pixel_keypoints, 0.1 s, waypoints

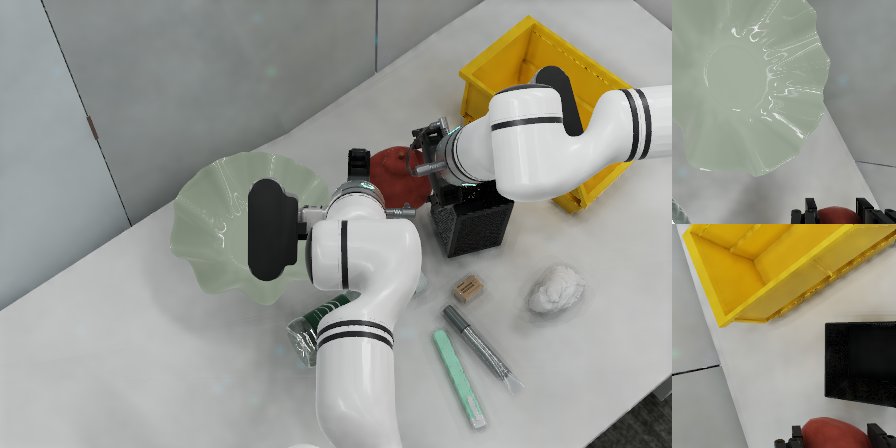R 107 -61 1039, -15 3 99, 26 96 1, 55. L 26 -50 1043, 3 -23 97, 2 -97 -23, 33. Camera 1011, 0 -50 -87

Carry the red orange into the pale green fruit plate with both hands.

R619404500580377499596464500 L523469501526405501524471501
